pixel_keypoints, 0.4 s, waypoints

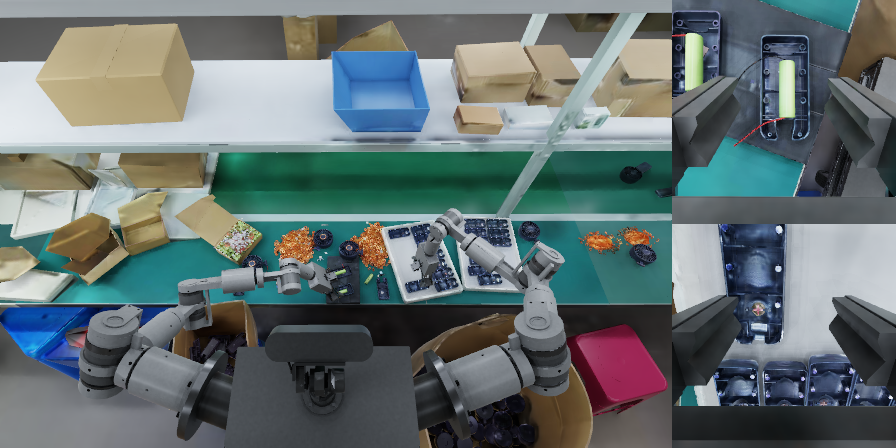R 334 211 1499, 1 55 84, -27 -81 53, 58. L 5 250 1468, 45 36 82, 32 79 -52, 56. Camera 1439, -1 -54 -84

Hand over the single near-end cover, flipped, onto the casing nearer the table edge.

R588560507585590510580572503 L487584500504610498498580502
